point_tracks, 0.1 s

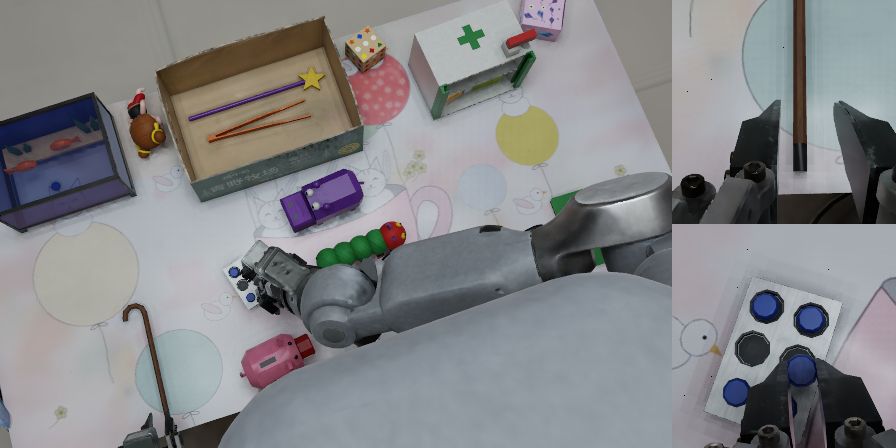R -122 82 1190, -43 -6 90, 53 -82 20, 14. L -266 291 1124, -18 -46 87, 96 -26 6, 25. Camera 1221, 0 -22 -97
0: (287.1, 285.4, 1.082)
1: (253.4, 284.4, 1.187)
2: (265.4, 266.4, 1.194)
10: (157.0, 477.1, 1.020)
11: (174.0, 412.7, 1.125)
12: (145.0, 420.9, 1.123)

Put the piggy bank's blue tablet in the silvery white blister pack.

0: (283.6, 285.7, 1.101)
1: (253.4, 281.0, 1.208)
2: (260.2, 270.7, 1.212)
10: (156.9, 477.1, 1.020)
11: (173.9, 412.7, 1.125)
12: (145.1, 420.8, 1.123)
